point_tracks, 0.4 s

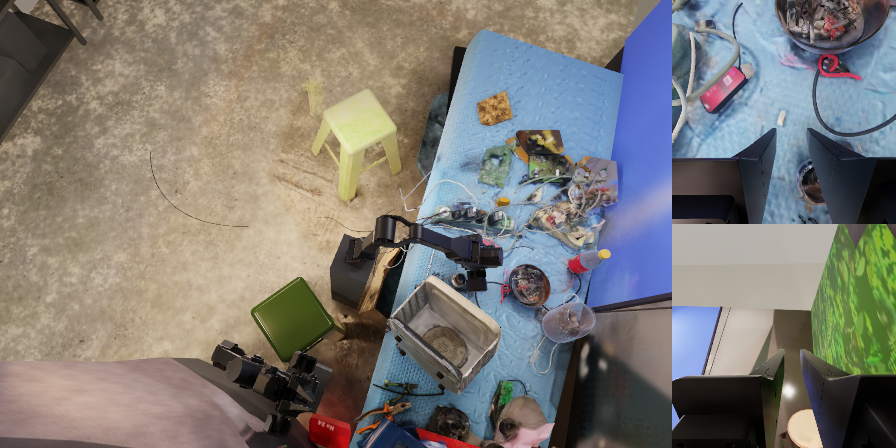R -56 392 987, 66 5 -75, -37 89 -26, 15. L 483 146 1537, 48 27 83, 0 95 -31, 28. Camera 1578, 0 -29 -96
0: (279.2, 387.1, 1.077)
1: (313.3, 397.0, 0.991)
2: (307.2, 412.8, 0.982)
10: (470.7, 260.0, 1.437)
11: (479.8, 274.2, 1.530)
12: (478.5, 260.3, 1.544)

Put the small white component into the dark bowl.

0: (276.7, 386.0, 1.079)
1: (309.6, 395.3, 0.991)
2: (303.4, 411.2, 0.982)
10: (470.4, 260.9, 1.443)
11: (479.3, 274.9, 1.536)
12: (478.0, 261.0, 1.551)
